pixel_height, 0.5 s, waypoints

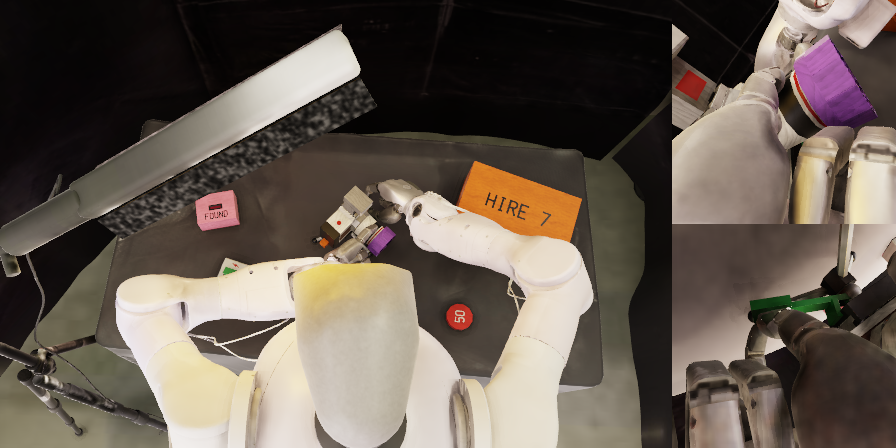R 68 1232 498, -61 79 -4, 2 -3 -100, 0, tips -31 -98 188, -31 -101 188, -18 -80 97, 2 -80 89, 20 -86 80. L 79 1155 398, 81 3 58, -6 100 4, 53, tips -45 73 198, -44 139 199, -16 78 99, 5 79 94, 23 83 83. Camera 1272, -1 94 34, 100 1 0

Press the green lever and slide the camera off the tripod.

R366207040500500500500i500499500 L375231120503500501488t500499500
